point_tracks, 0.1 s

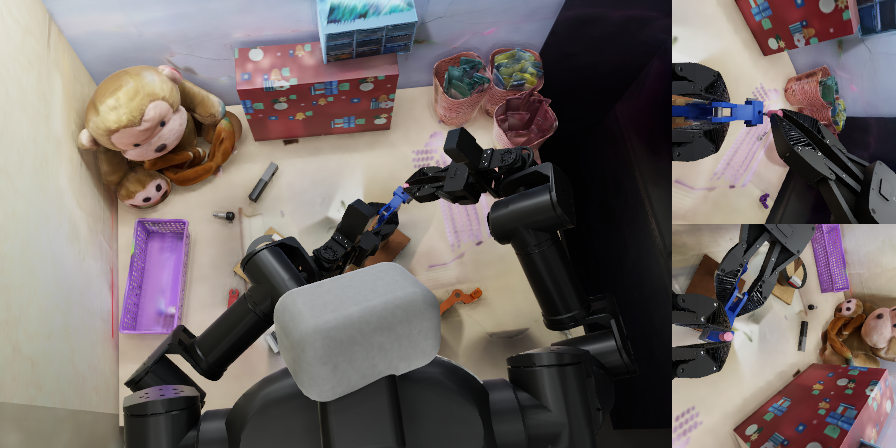R 151 -77 1154, -67 4 74, 32 -89 34, 11. L 112 -26 1188, 56 -44 70, 76 60 -23, 20. Camera 1266, -2 -35 -93
0: (457.3, 180.8, 1.065)
1: (407.2, 193.0, 1.149)
2: (411.2, 180.3, 1.159)
10: (358.5, 237.5, 1.104)
11: (396.0, 217.2, 1.184)
12: (381.2, 205.9, 1.193)

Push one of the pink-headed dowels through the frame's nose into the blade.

0: (455.2, 181.2, 1.064)
1: (405.8, 191.2, 1.150)
2: (408.5, 182.8, 1.156)
10: (358.3, 237.4, 1.104)
11: (392.2, 214.3, 1.186)
12: (384.9, 208.7, 1.191)
